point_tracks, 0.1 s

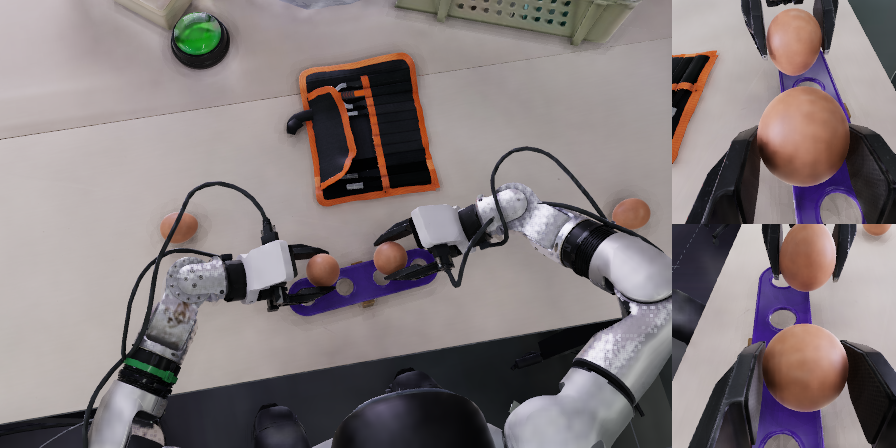R 65 45 880, -87 36 34, -27 -92 29, 43. L -15 61 882, 92 -7 39, 19 94 -28, 42. Camera 933, 0 -28 -96
0: (473.8, 225.6, 0.839)
1: (393.8, 282.0, 0.871)
2: (379.7, 236.7, 0.889)
10: (233.4, 280.6, 0.835)
11: (328.7, 294.8, 0.873)
12: (319.8, 248.3, 0.890)

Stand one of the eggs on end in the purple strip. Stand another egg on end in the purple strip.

0: (468.9, 231.8, 0.837)
1: (387.7, 285.2, 0.870)
2: (375.4, 244.6, 0.885)
10: (248.4, 287.7, 0.834)
11: (342.8, 299.4, 0.873)
12: (334.8, 257.8, 0.888)
